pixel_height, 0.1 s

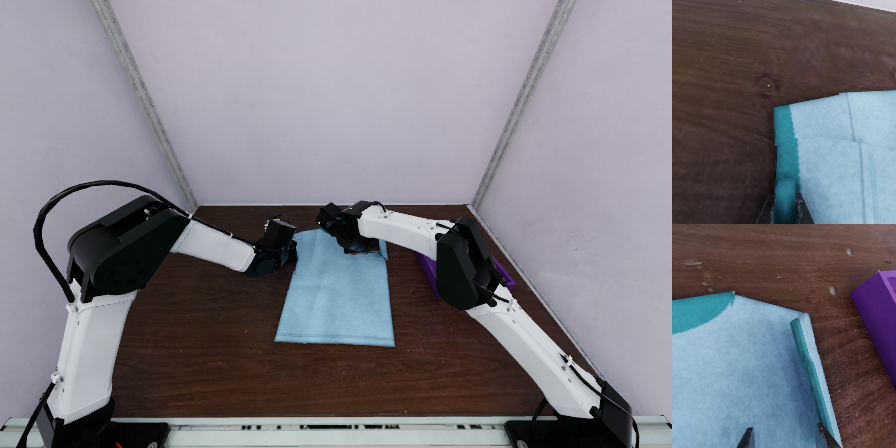R 103 530 550, 40 70 59, 92 -34 -22, 35. L -168 558 556, -3 59 81, 98 -13 12, 11. Camera 575, 0 63 78, 100 0 0

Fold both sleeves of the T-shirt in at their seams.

R367236072506500508501 L284249017500500500489
